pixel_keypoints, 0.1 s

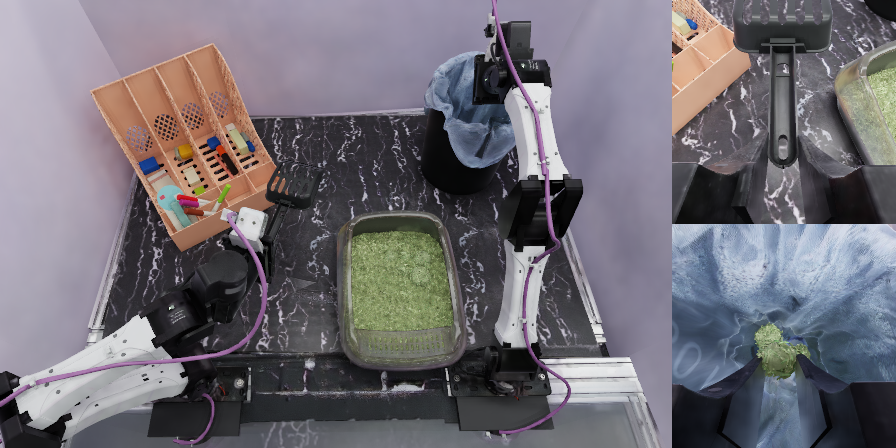R 337 -293 998, 6 -29 96, 100 1 -6, 27. L -132 37 835, 29 -65 70, 95 26 -16, 21. Camera 952, -2 -51 -86

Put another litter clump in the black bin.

R660306497629305497656305498 L404599500437531502427526498
